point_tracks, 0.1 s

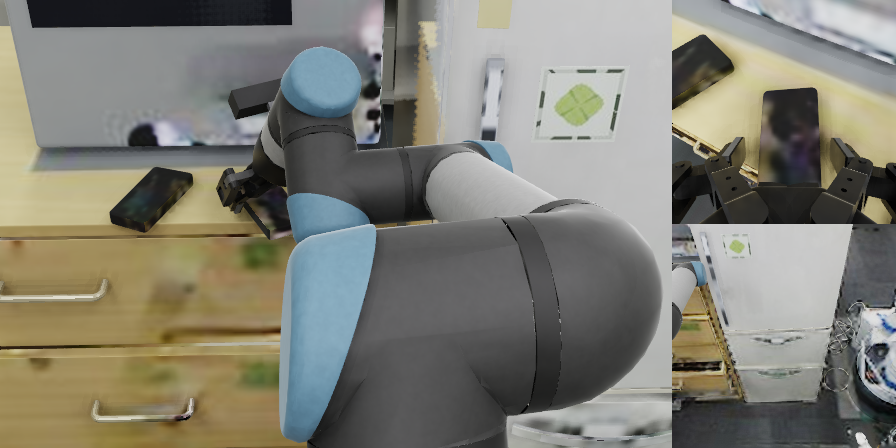R -88 -37 1174, -27 36 89, 88 -28 38, 75. Camera 737, 0 -81 -59
0: (286.7, 154.3, 1.067)
1: (231.1, 205.3, 1.156)
2: (299.8, 185.1, 1.192)

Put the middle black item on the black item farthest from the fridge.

0: (288.7, 153.5, 1.067)
1: (233.1, 204.2, 1.157)
2: (301.7, 184.2, 1.193)
